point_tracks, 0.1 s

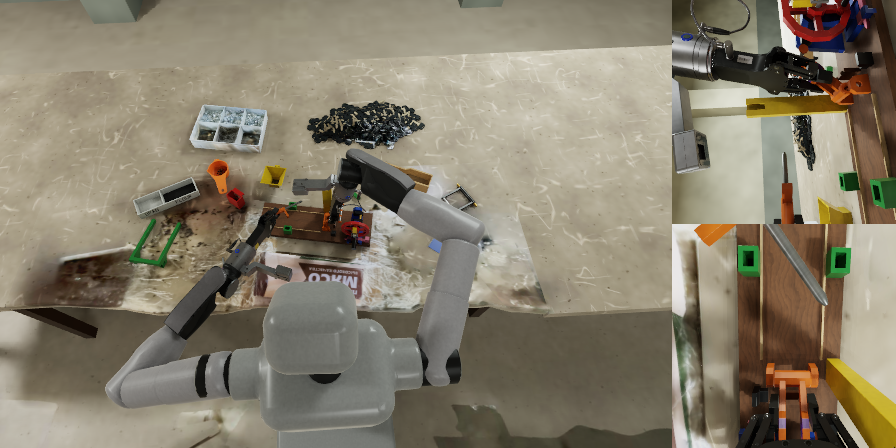R -14 -26 1238, -20 44 88, 13 -88 47, 26. L -182 -32 1177, 48 -74 47, -4 52 85, 12. Camera 1145, -1 -48 -88
0: (339.5, 197.2, 1.133)
1: (330.6, 222.3, 1.228)
2: (332.5, 209.8, 1.249)
10: (252.8, 243.5, 1.120)
11: (276.3, 216.1, 1.191)
12: (275.3, 210.4, 1.164)

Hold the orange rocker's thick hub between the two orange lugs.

0: (339.9, 198.3, 1.139)
1: (331.9, 219.7, 1.239)
2: (332.7, 214.2, 1.248)
10: (252.9, 243.5, 1.120)
11: (276.2, 215.1, 1.186)
12: (275.6, 211.5, 1.168)
